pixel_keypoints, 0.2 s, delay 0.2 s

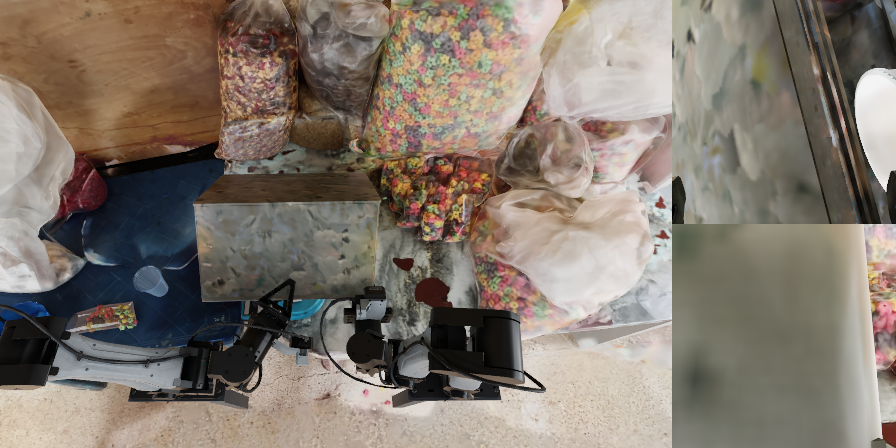R 66 129 869, -2 -86 51, 100 -1 1, 20. L -100 141 776, 45 -74 50, -24 44 86, 97. Camera 943, 2 -47 -88

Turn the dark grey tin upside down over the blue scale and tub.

R534665505526587506535587506 L417684502447617505453590499
